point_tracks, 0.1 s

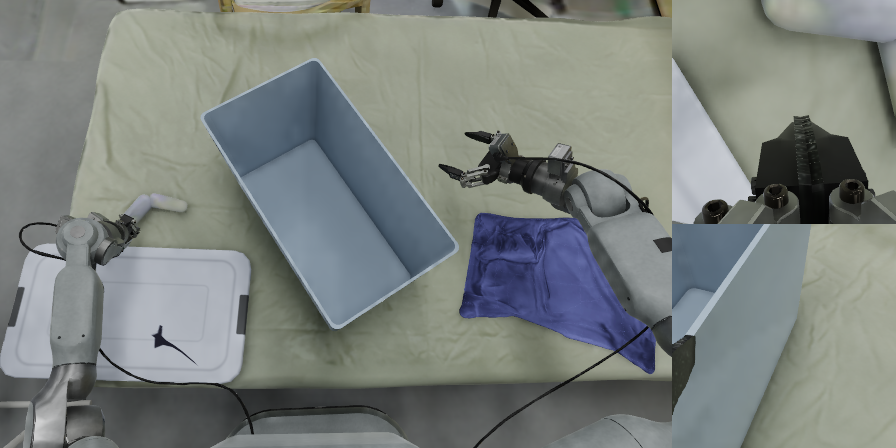R 248 -159 993, -71 -37 60, 62 -73 28, 100. L -526 18 1234, -2 -5 100, 41 -91 -3, 0. Camera 1267, 4 -33 -94
0: (504.0, 166.2, 0.921)
1: (436.4, 169.1, 0.976)
2: (467.3, 130.7, 1.010)
10: (118.2, 233.8, 1.115)
11: (139.7, 227.3, 1.234)
12: (136.7, 234.2, 1.235)

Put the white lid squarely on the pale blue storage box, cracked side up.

0: (508.8, 164.8, 0.924)
1: (441.1, 167.2, 0.980)
2: (472.5, 129.0, 1.013)
10: (117.7, 233.7, 1.114)
11: (139.4, 227.1, 1.234)
12: (136.4, 234.0, 1.235)
